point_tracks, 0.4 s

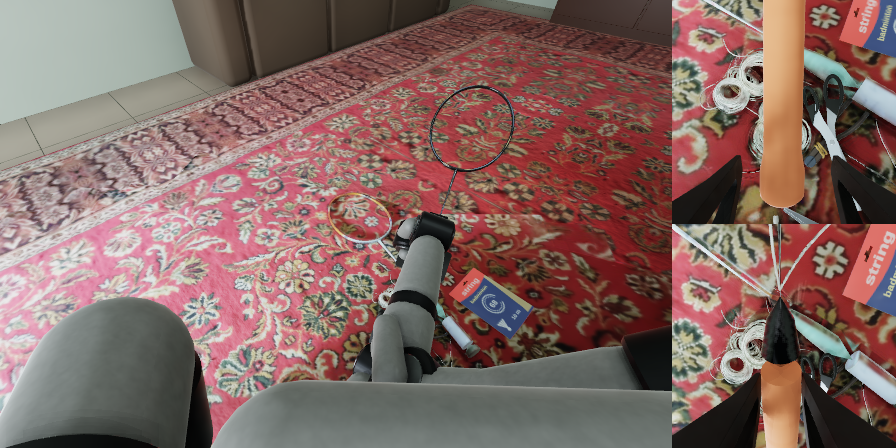R 198 109 773, 17 40 90, 90 31 -31, 26. L 150 224 740, 33 -3 94, 90 30 -31, 58. Base. Camera 795, -2 -69 -72
0: (424.3, 254.7, 0.665)
1: (411.4, 267.5, 0.781)
2: (430.6, 274.3, 0.766)
10: (394.5, 344.5, 0.627)
11: (420.6, 331.6, 0.728)
12: (386.8, 317.9, 0.752)
base: (0.000, 0.000, 0.000)

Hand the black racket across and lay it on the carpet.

0: (424.3, 254.7, 0.665)
1: (416.7, 269.4, 0.777)
2: (425.1, 272.4, 0.770)
10: (395.1, 344.6, 0.637)
11: (420.8, 331.7, 0.738)
12: (387.6, 318.2, 0.762)
